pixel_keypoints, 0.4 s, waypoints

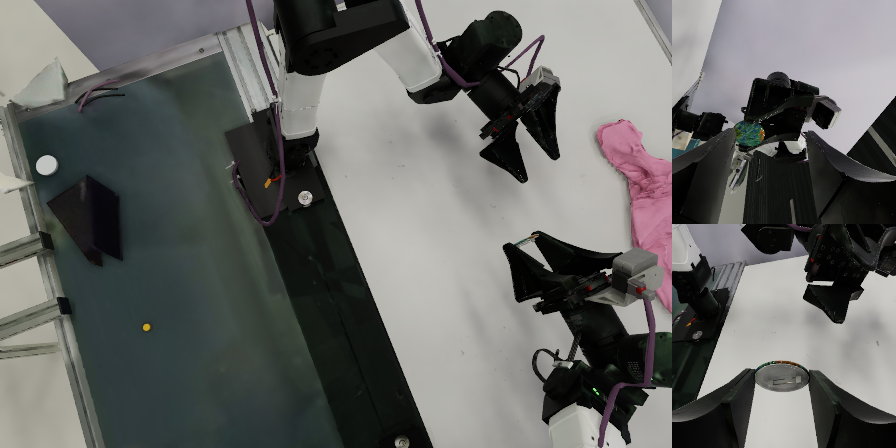R 267 30 639, -41 -88 23, 89 -34 29, 43. L 293 -92 676, 66 75 -5, 38 -40 -83, 59. Camera 814, 0 -21 -98

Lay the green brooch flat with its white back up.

R738660502675552519703533514 L646280502729325545685376535
